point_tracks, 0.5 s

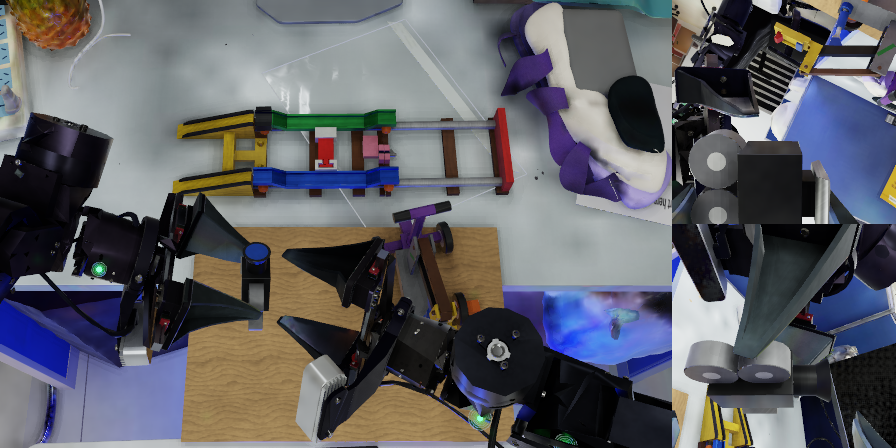R -38 59 616, -89 -37 26, 11 -73 -67, 77. L -74 53 622, 90 28 34, -6 -68 73, 59. Camera 855, 1 -37 -93
0: (421.4, 350.7, 0.585)
1: (287.8, 328.9, 0.648)
2: (295.5, 252.8, 0.583)
10: (110.1, 246.9, 0.581)
11: (250.7, 252.8, 0.650)
12: (248.5, 320.3, 0.593)

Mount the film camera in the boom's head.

0: (400.3, 340.3, 0.586)
1: (269.8, 319.6, 0.651)
2: (274.4, 242.6, 0.584)
10: (110.1, 247.1, 0.581)
11: (250.2, 269.0, 0.636)
12: (249.1, 301.7, 0.608)
